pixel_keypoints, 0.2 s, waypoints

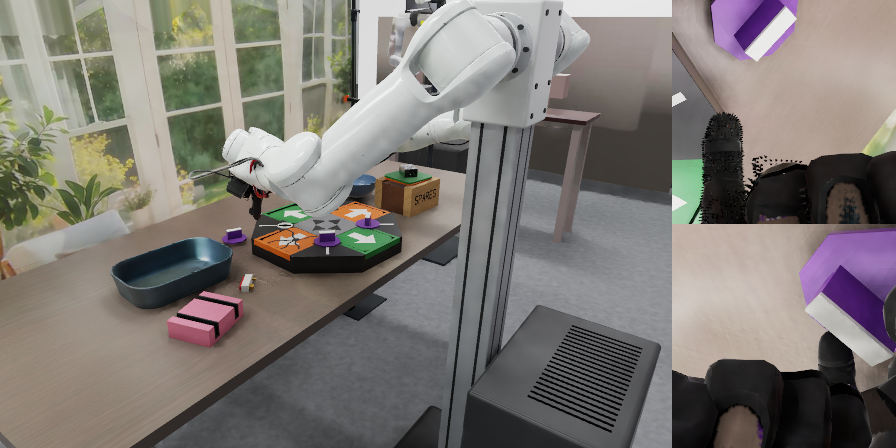R -28 -74 1551, 1 93 37, 100 -2 2, 28, tips -9 -136 194, 3 -159 189, 0 -131 118, 8 -123 102, 20 -127 101. L -210 -28 1276, 3 96 29, -35 -26 90, 34, tips -34 139 191, -17 172 186, -19 132 96, -3 134 89, 8 132 78. Camera 550, 0 -92 -38

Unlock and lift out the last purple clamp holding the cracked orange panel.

R490406498481463498500462498t501499500i500501499 L421411491423476496427486490t500500500i500500500
